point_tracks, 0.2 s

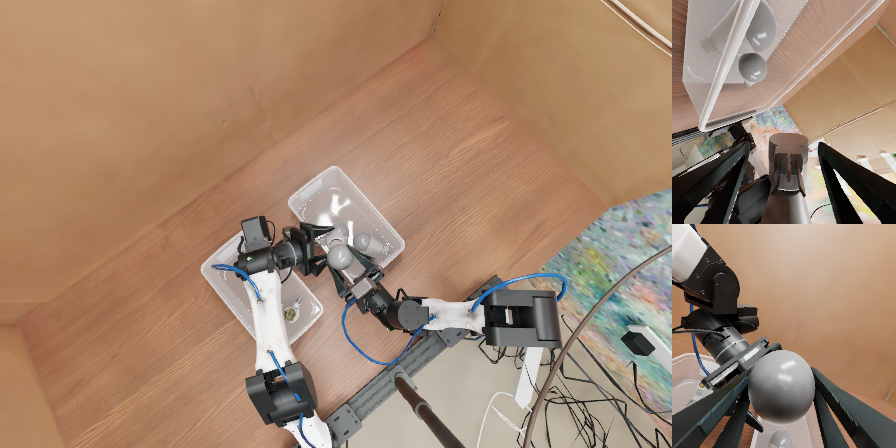R 10 73 770, -66 -75 -1, 74 -65 -16, 58. L -15 46 852, 85 -23 48, -4 -93 -37, 72. Camera 1026, -1 -24 -97
0: (376.4, 297.8, 0.772)
1: (327.5, 268.3, 0.777)
2: (353.6, 245.9, 0.764)
10: (284.8, 256.0, 0.795)
11: (329.1, 225.3, 0.835)
12: (330.7, 259.6, 0.869)

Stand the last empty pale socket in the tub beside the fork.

0: (376.4, 297.7, 0.771)
1: (334.2, 262.6, 0.773)
2: (346.8, 251.7, 0.767)
10: (288.7, 257.9, 0.782)
11: (333.1, 226.0, 0.823)
12: (334.7, 261.0, 0.858)
